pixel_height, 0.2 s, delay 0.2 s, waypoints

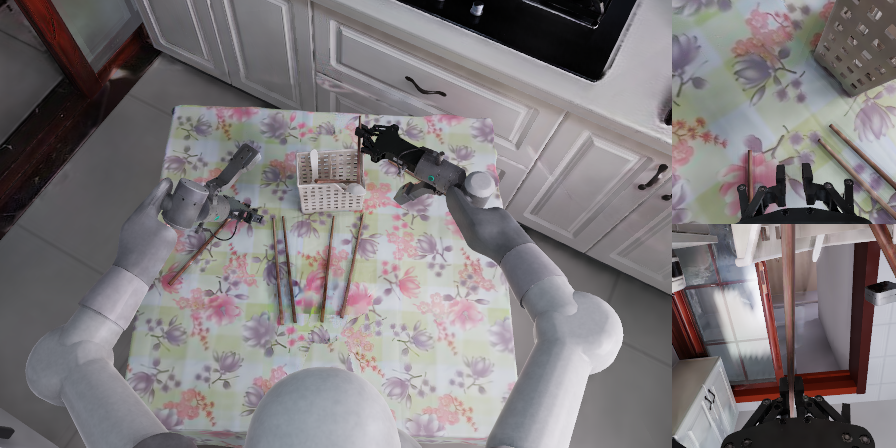R 58 981 629, -85 -2 53, -53 -9 -84, 5. L -194 1182 545, 33 87 37, 81 -6 -58, 16. Camera 1243, 0 92 40, 100 -1 0

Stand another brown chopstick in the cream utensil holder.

R361133254500500500495 L243203063491503512501
